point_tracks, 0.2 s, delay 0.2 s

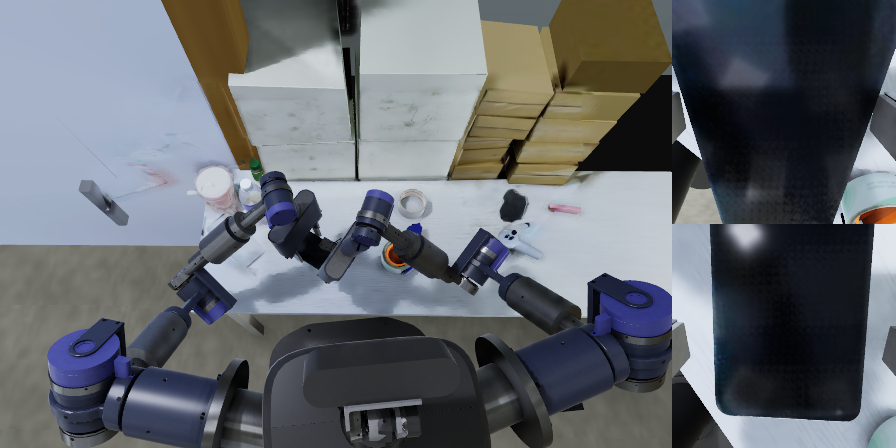R -9 96 1133, -23 23 95, 54 -78 32, 89. L -76 60 1165, 19 48 86, 54 -78 32, 83. Camera 1206, -2 -39 -92
0: (343.7, 252.2, 1.019)
1: (321.6, 276.1, 1.116)
2: (343.7, 243.5, 1.150)
10: (296.9, 225.0, 1.062)
11: (318.7, 231.1, 1.181)
12: (297.8, 260.7, 1.149)

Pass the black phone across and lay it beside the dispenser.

0: (342.3, 253.5, 1.039)
1: (323.0, 273.6, 1.139)
2: (340.5, 248.1, 1.167)
10: (296.3, 225.3, 1.063)
11: (316.6, 234.1, 1.179)
12: (299.2, 258.5, 1.152)
